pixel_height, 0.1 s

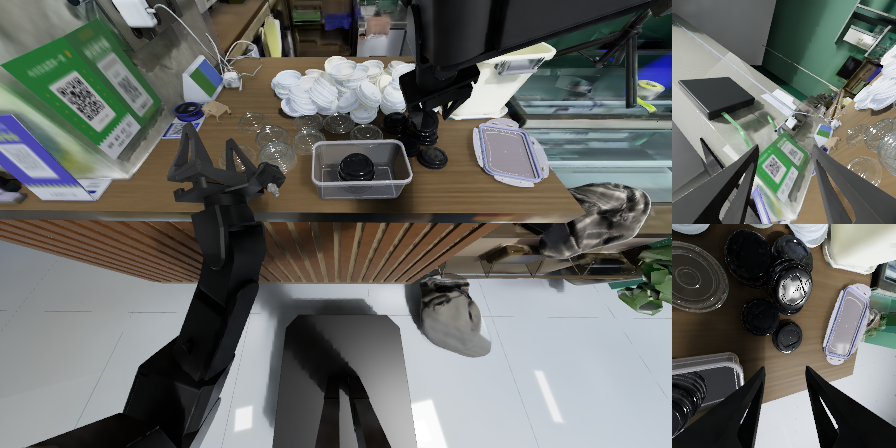R 188 221 369, 36 90 24, 92 -38 4, 46. L -188 181 252, -23 -46 85, 38 77 52, 60. Base. Camera 338, -1 87 50, 100 1 0

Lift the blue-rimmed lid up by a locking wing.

R437117116501503497492 L212140157500500500501 B500500500
